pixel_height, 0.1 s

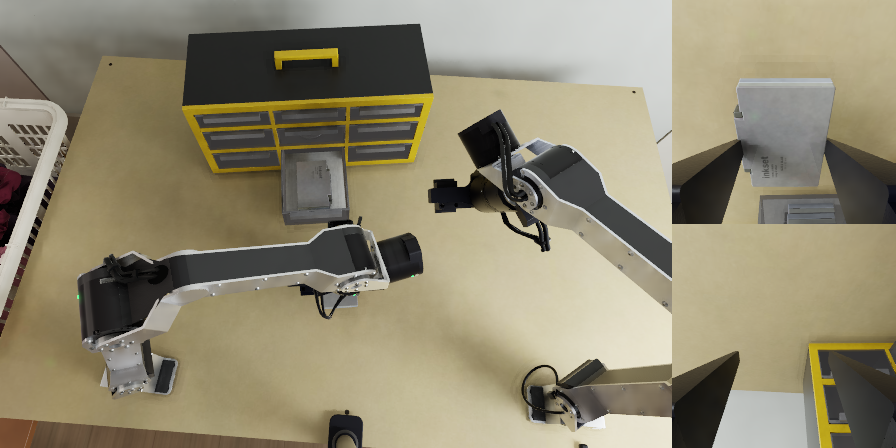R 216 649 330, -3 91 41, -100 0 -6, 71. L 8 732 217, -5 97 25, -100 -3 -8, 59. Camera 794, 0 92 40, 100 0 0

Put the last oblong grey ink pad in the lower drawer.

R468196145500500500501 L339267084500500498493
